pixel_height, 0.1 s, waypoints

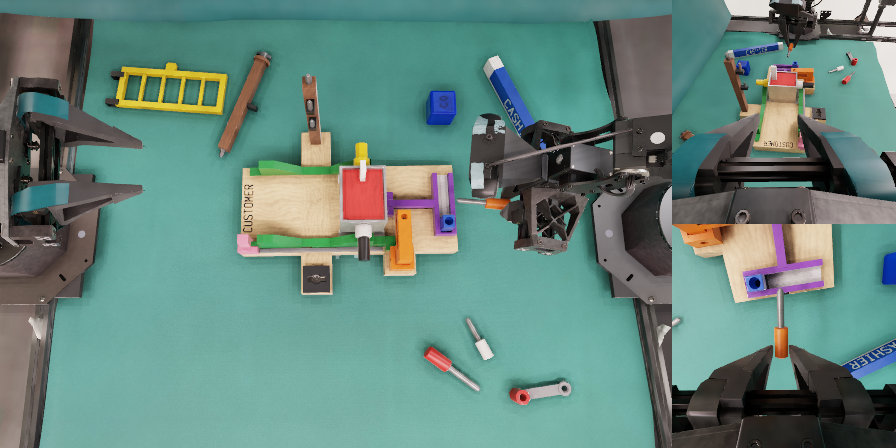R 228 587 157, -17 99 2, 14 0 99, 13. L -206 426 153, 93 35 8, 9 0 -100, 40. Camera 673, 0 98 22, 100 0 0

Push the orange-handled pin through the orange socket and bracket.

R486239075501491503487 L129166248500501499501
